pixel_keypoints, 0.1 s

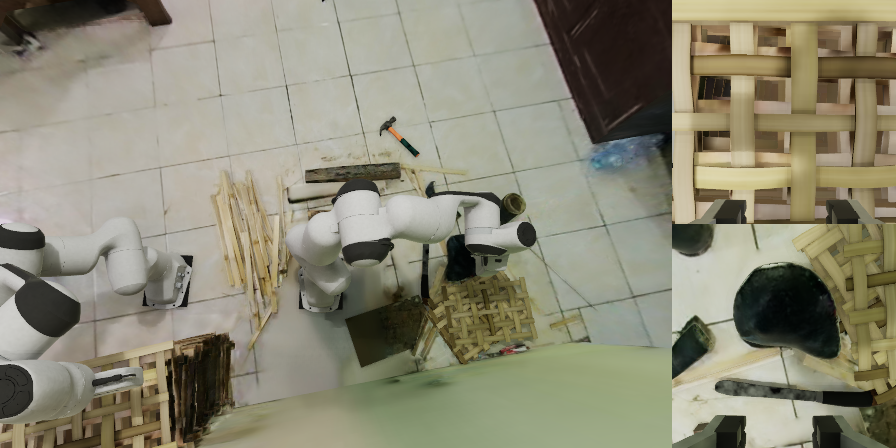R 471 80 1304, -16 19 97, -4 98 -20, 34. L -481 333 773, -11 38 92, -97 18 -19, 40. Camera 1538, 0 -26 -97

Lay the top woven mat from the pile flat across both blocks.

R668544497646544496647563495 L233747500246752499282740501
